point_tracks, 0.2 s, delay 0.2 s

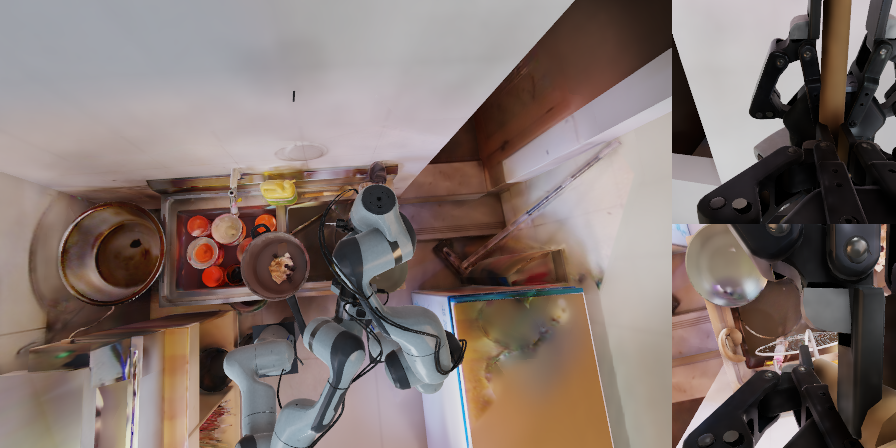R 62 25 964, -7 22 97, -99 -13 -4, 36. L 69 44 871, 14 -99 -9, -99 -13 -6, 10. Camera 1568, 3 -17 -99
0: (362.0, 223.6, 0.847)
1: (365.0, 233.4, 0.965)
2: (347.1, 231.0, 0.962)
10: (354.7, 281.6, 0.881)
11: (355.6, 239.0, 0.870)
12: (366.2, 240.4, 0.872)

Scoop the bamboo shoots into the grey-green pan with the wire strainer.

0: (363.1, 222.7, 0.848)
1: (360.3, 232.1, 0.965)
2: (353.9, 231.2, 0.965)
10: (354.8, 281.5, 0.881)
11: (357.5, 239.1, 0.870)
12: (364.5, 240.1, 0.872)
